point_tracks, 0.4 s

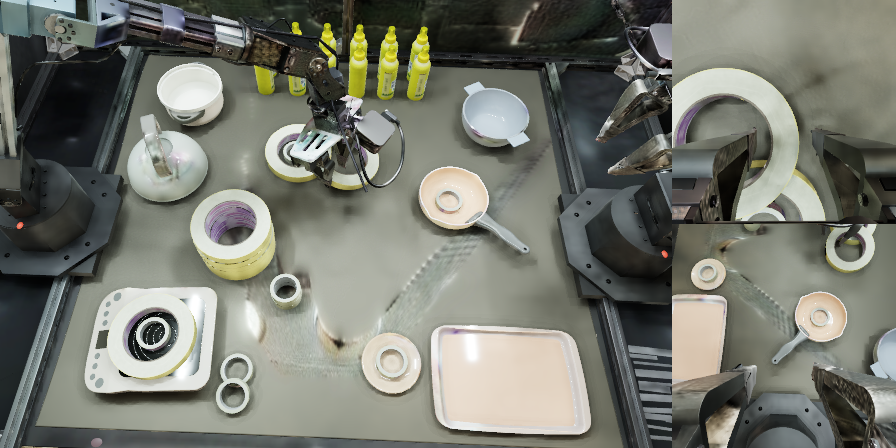R 332 -86 579, -52 41 75, 0 -88 48, 43. L -1 -91 831, 18 63 75, -52 71 -47, 41. Camera 730, 2 -48 -88
0: (725.5, 90.7, 0.489)
1: (619.9, 173.6, 0.564)
2: (605.8, 131.4, 0.594)
10: (321.5, 115.6, 0.740)
11: (326.0, 183.3, 0.817)
12: (344.4, 160.0, 0.845)

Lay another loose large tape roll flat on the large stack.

0: (725.6, 90.8, 0.489)
1: (620.2, 174.1, 0.564)
2: (605.8, 131.2, 0.594)
10: (320.5, 119.1, 0.750)
11: (323.4, 186.2, 0.825)
12: (341.8, 162.9, 0.855)
